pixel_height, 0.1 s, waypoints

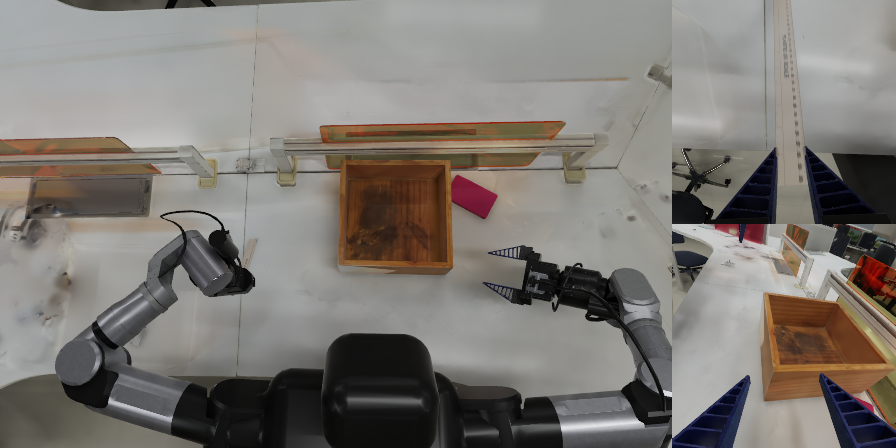R 294 1173 170, -91 34 26, 18 -24 95, 71. L -317 1181 120, 1 100 -6, 99 0 10, 28. Camera 1406, -6 97 24, 100 6 0

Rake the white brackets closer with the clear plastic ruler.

R489269234500500500501 L234285262516500501472
